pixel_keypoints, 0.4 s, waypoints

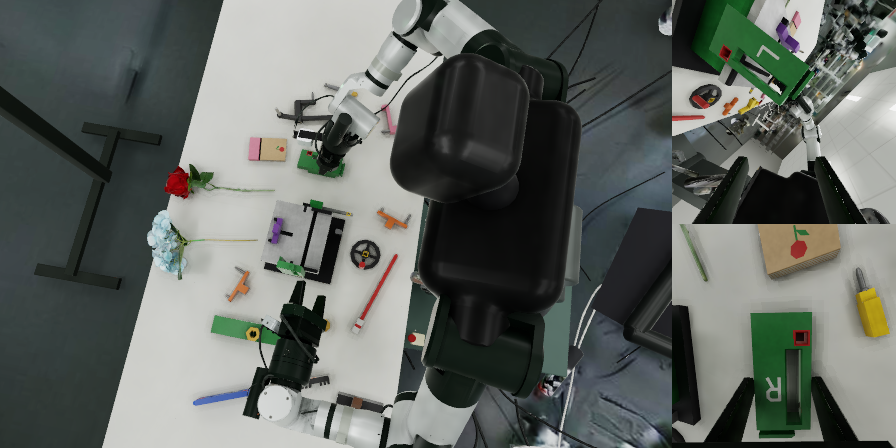R -29 -183 1296, -30 36 88, 21 -88 43, 59. L -55 158 986, 22 -86 46, -52 -51 -69, 69. Camera 1250, 0 -22 -97

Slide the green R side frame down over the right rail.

R503374494489413501492398488 L461684499463592497487618502
